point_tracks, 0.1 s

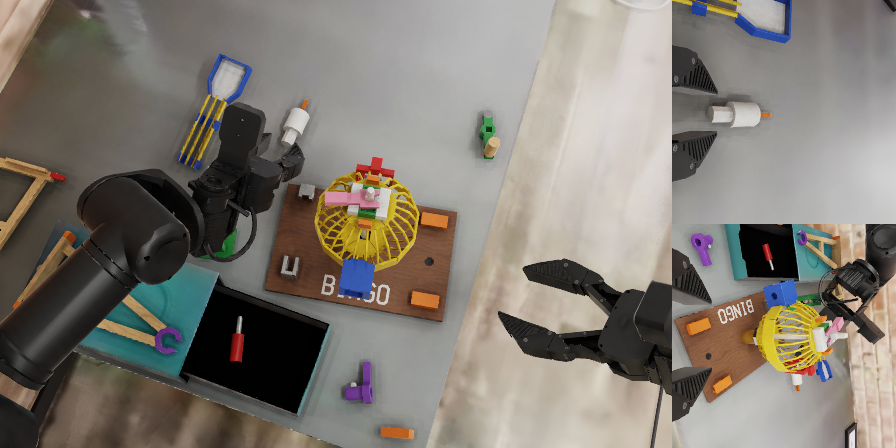R 221 88 852, -70 -22 68, 53 -80 29, 61. L -86 -114 1064, 22 -39 89, 93 37 -7, 36. Camera 1013, 0 -33 -94
0: (615.2, 328.6, 0.770)
1: (503.5, 324.9, 0.840)
2: (534.0, 269.7, 0.863)
10: (252.7, 174.2, 0.957)
11: (296.0, 154.8, 1.062)
12: (261.9, 141.6, 1.066)

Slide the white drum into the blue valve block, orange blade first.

0: (615.1, 328.6, 0.770)
1: (503.4, 325.0, 0.840)
2: (534.1, 269.5, 0.863)
10: (253.7, 173.4, 0.959)
11: (297.2, 154.2, 1.064)
12: (262.7, 140.9, 1.068)
